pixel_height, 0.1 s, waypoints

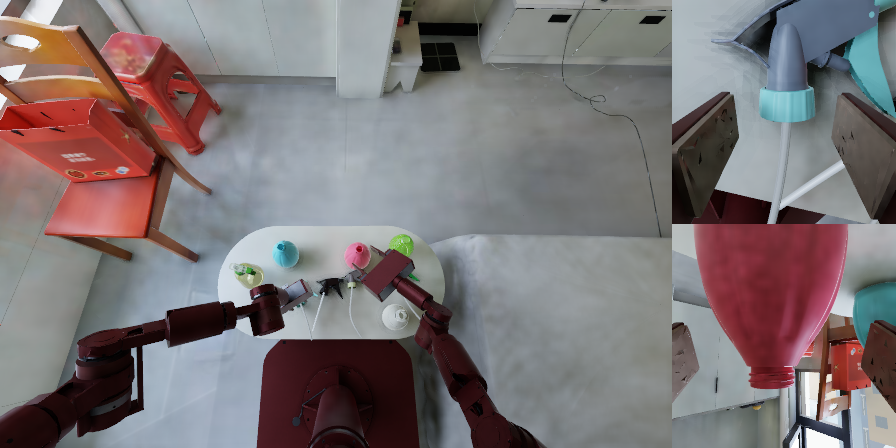R 89 853 198, -56 56 60, -73 0 -68, 74. L -130 930 66, 15 99 -2, 85 -12 51, 43. Base. Head 0 70. Camera 977, 0 94 35, 100 0 0

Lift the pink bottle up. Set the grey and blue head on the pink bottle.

R362256118501500500501 L298302041500498500501 E500499
